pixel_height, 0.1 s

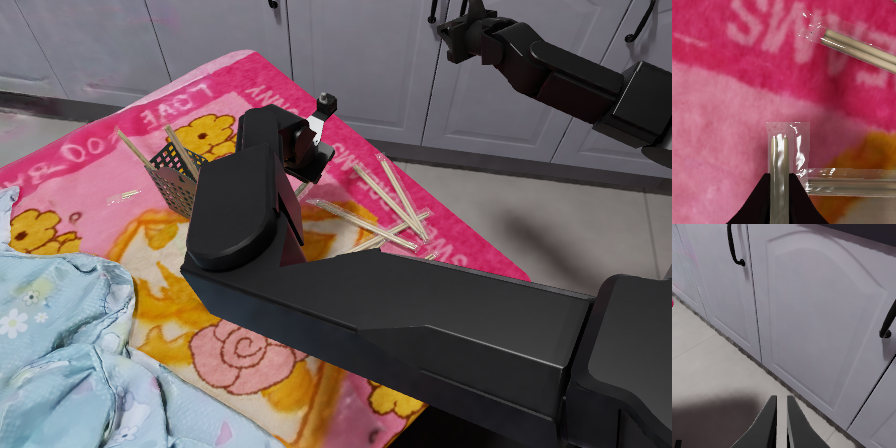R 205 586 862, -50 36 79, 84 0 54, 5. L -42 678 585, 21 92 33, 84 1 -55, 9. Camera 739, 0 82 57, 100 0 0

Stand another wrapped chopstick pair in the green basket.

R443030153500500500501 L312171063501500499495
